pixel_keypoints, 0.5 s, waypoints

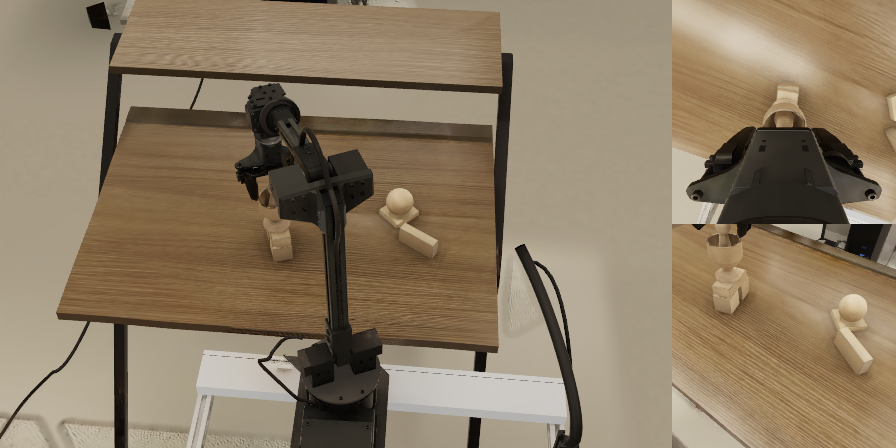R -89 -55 1351, 0 67 74, 95 -23 20, 49. Camera 1091, -1 -67 -74

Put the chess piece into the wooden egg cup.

R434323472413429473464412474
